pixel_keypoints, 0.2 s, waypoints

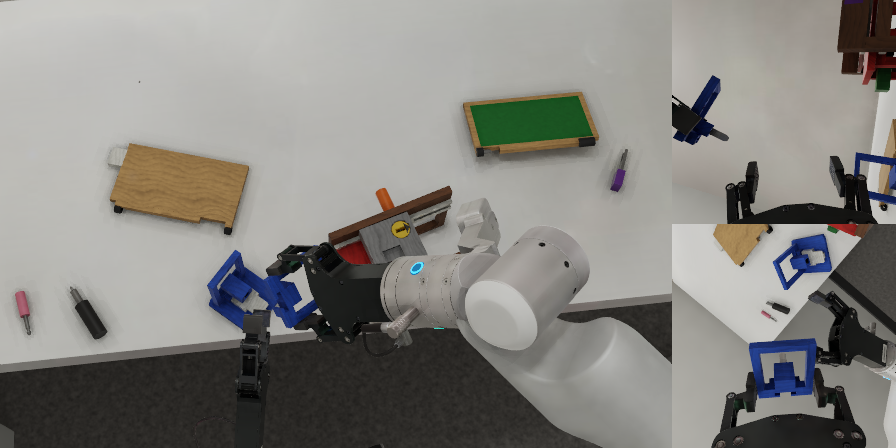R -35 65 870, -67 7 74, 40 87 29, 51. L -81 105 974, 7 -100 1, 4 1 100, 68. Camera 1060, 0 -39 -92

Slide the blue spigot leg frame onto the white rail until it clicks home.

R571618508465596508481633498 L410824492430647500405651497
